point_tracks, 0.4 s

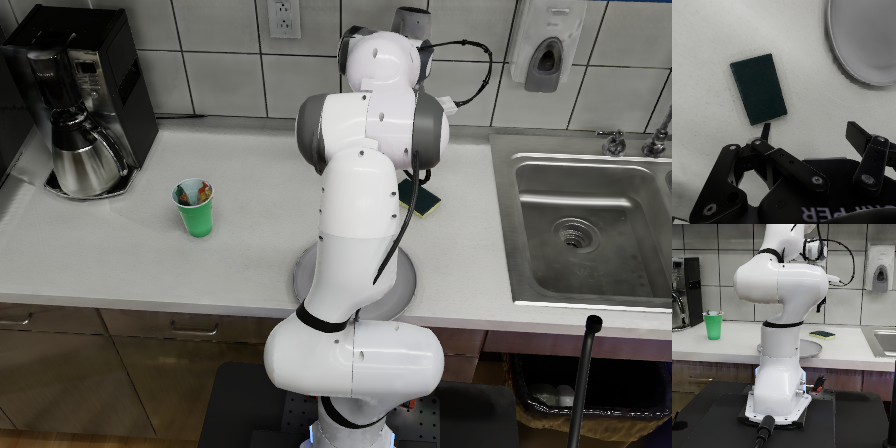R 126 -145 1499, -8 82 56, -84 24 -49, 88. Camera 1121, 0 -68 -73
0: (398.3, 112.7, 1.432)
1: (409.5, 156.2, 1.525)
2: (371.9, 165.6, 1.473)

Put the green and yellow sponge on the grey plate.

0: (409.0, 120.3, 1.414)
1: (420.2, 157.0, 1.520)
2: (386.6, 174.3, 1.465)
